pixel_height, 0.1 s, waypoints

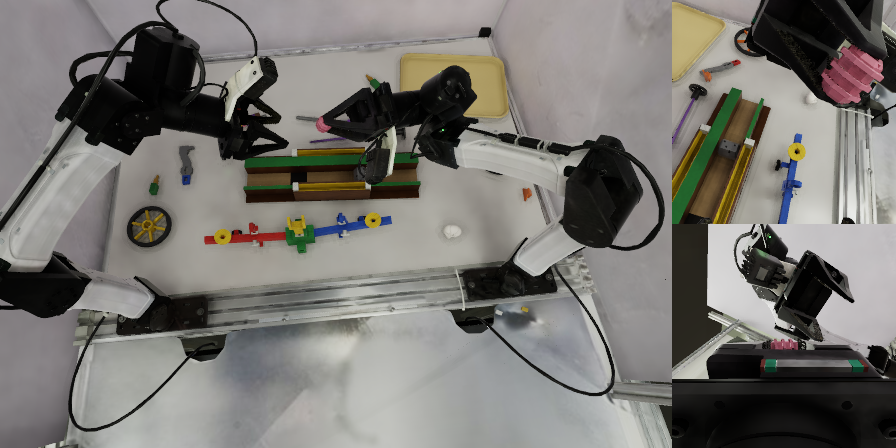R -19 480 351, -91 -23 -34, -33 90 27, 25. L -103 508 354, 83 55 13, 27 -18 -95, 55. Camera 885, -1 93 36, 100 2 0

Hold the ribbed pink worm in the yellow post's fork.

R329122405499501501495 L276128412538520486499
